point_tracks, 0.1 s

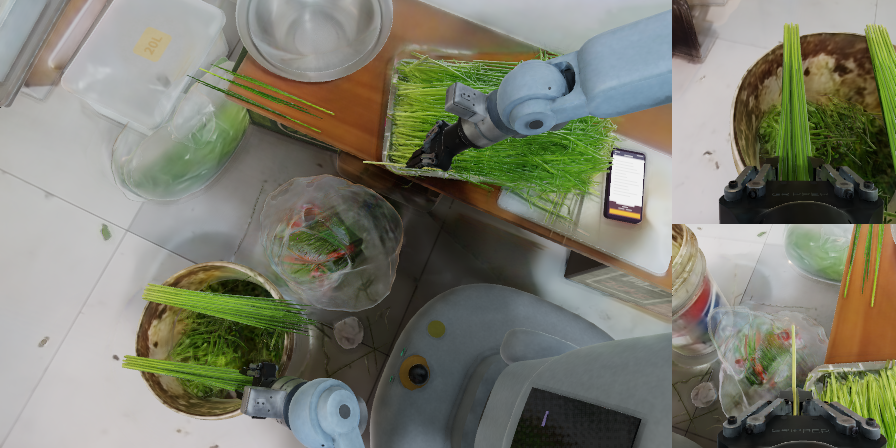R 143 -116 941, -46 22 86, 18 -93 33, 6. L -183 298 916, -56 11 82, 16 -96 24, 31. Camera 1010, 0 -24 -97
0: (450.2, 142.0, 0.838)
1: (408.4, 170.3, 0.937)
2: (410.1, 158.6, 0.945)
10: (267.8, 392.1, 0.817)
11: (242.1, 367.5, 0.922)
12: (236.6, 395.2, 0.909)

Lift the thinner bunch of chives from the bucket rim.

0: (434.2, 153.3, 0.829)
1: (394.2, 181.2, 0.927)
2: (395.3, 171.5, 0.935)
10: (266.4, 394.3, 0.800)
11: (240.0, 371.4, 0.903)
12: (235.3, 394.6, 0.893)
